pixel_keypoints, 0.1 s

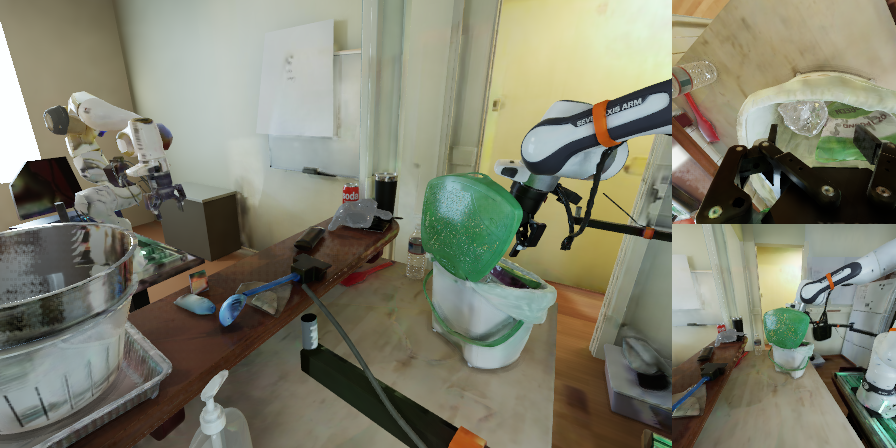R 406 53 833, -20 85 49, 35 53 -77, 83. Camera 580, 0 -94 -34

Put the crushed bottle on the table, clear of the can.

R681490524643531520672569523
